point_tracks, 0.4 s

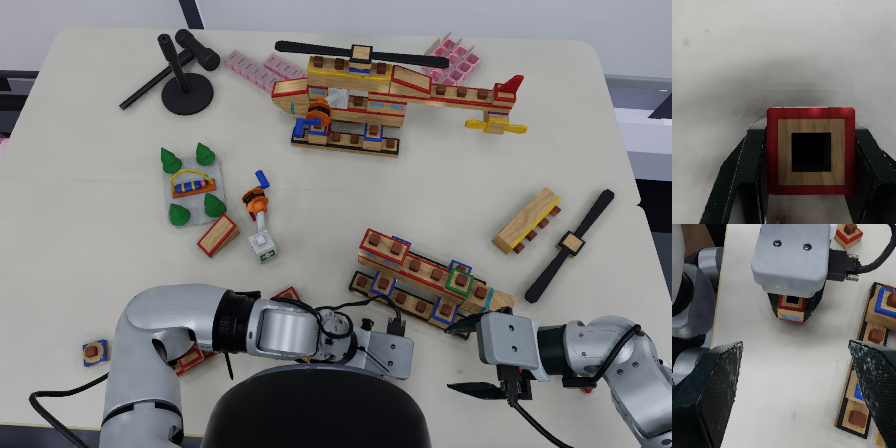R 142 159 549, -76 24 60, 5 -90 43, 60. L 55 203 663, 48 47 74, -24 88 -41, 31. Camera 700, 0 -42 -91
0: (562.1, 349.3, 0.476)
1: (457.7, 393.1, 0.531)
2: (453.6, 323.9, 0.566)
10: (334.1, 341.8, 0.574)
11: (370.7, 383.9, 0.652)
12: (378.3, 347.9, 0.673)

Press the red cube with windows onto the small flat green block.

0: (562.2, 349.0, 0.476)
1: (457.8, 393.4, 0.531)
2: (453.6, 323.2, 0.566)
10: (330.1, 337.5, 0.552)
11: (373.3, 369.1, 0.636)
12: (376.5, 354.6, 0.644)
